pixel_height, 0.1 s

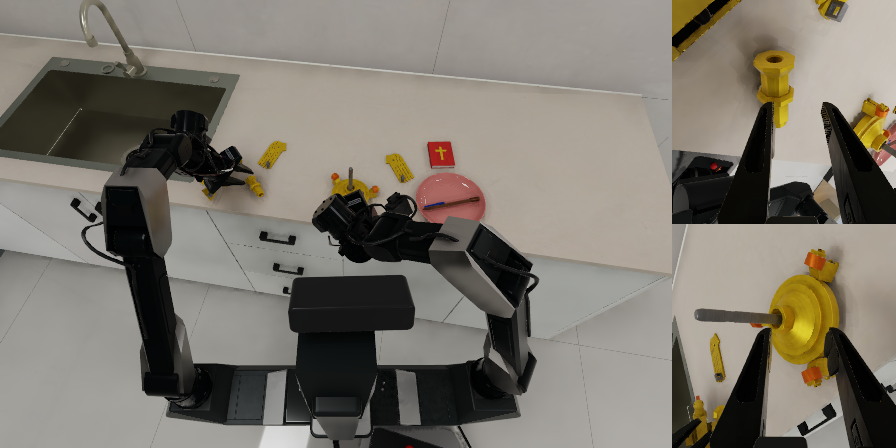R 48 706 464, 13 50 86, 43 75 -50, 32. L -245 740 567, 49 80 34, 68 -60 42, 32. Camera 798, -2 87 50, 100 2 0

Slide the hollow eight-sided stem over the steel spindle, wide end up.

R365202092500500500499 L244177056499498499499
